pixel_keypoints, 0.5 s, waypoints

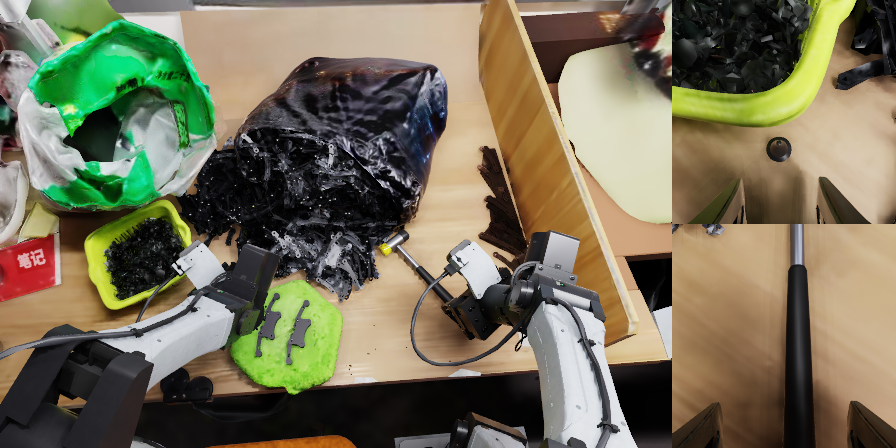R 210 126 725, -32 8 95, 78 -55 31, 60. L -235 110 792, -54 -13 83, 68 -64 35, 36. Camera 774, -2 -48 -88

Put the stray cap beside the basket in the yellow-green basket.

R673622501607634500638591501 L386606542376567534355595538
